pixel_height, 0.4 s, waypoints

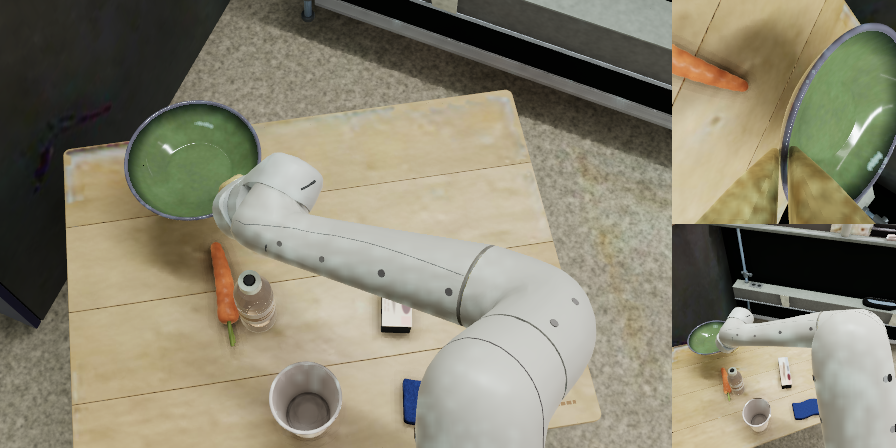R -160 1159 532, -33 85 42, -53 -53 66, 8. Camera 1317, 0 92 40, 100 0 0

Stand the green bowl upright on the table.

R288222122500511500492
